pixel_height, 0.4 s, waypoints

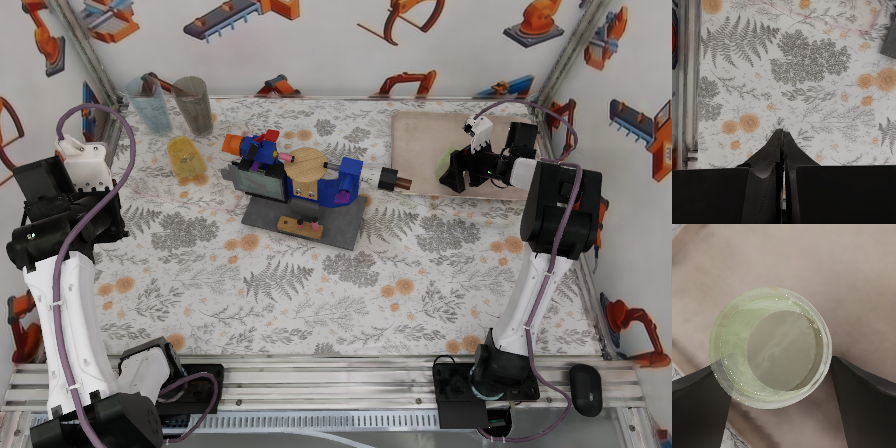R 313 928 676, -57 56 60, 77 11 63, 75. L -372 720 407, -7 71 70, 100 0 10, 0. Camera 954, 2 87 49, 100 -2 0

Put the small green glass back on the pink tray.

R458161053510498497511 L119221234500500500500
